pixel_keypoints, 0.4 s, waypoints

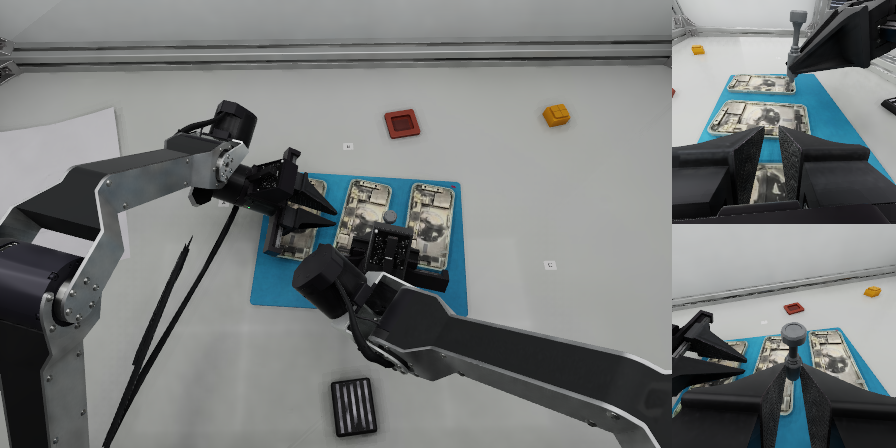R 68 15 605, 15 -50 85, 98 20 -5, 16. L -10 -10 660, 86 30 42, -13 92 -38, 19. Camera 636, 0 -41 -91

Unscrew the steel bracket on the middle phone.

R541593508540511504553515506 L421452500492505502494475499
